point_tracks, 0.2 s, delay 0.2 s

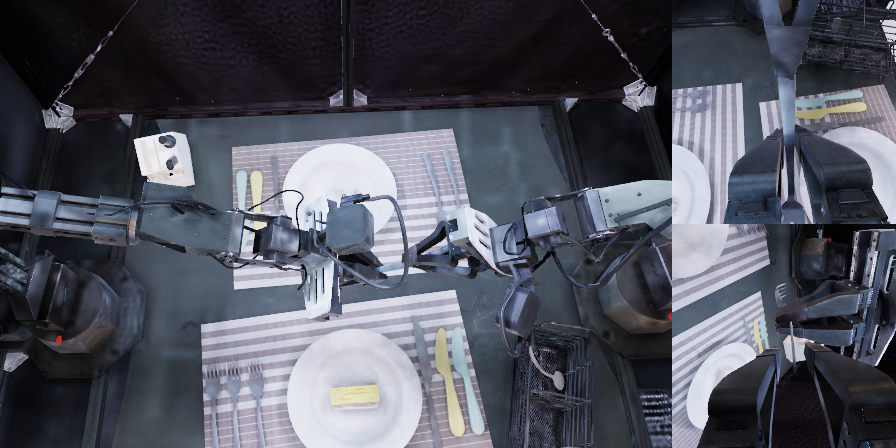R 100 47 702, -83 26 49, -56 -34 -76, 17. L 56 63 734, 82 22 53, 3 90 -43, 4. Camera 933, -2 -43 -90
0: (507.9, 237.8, 0.642)
1: (421.5, 265.3, 0.716)
2: (408.3, 256.9, 0.688)
10: (301.3, 254.5, 0.671)
11: (379.1, 280.1, 0.729)
12: (377.9, 263.1, 0.739)

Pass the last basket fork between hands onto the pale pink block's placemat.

0: (514.2, 236.1, 0.639)
1: (427.0, 264.2, 0.713)
2: (413.0, 255.0, 0.683)
10: (305.6, 256.5, 0.674)
11: (382.1, 280.6, 0.734)
12: (381.0, 266.5, 0.743)
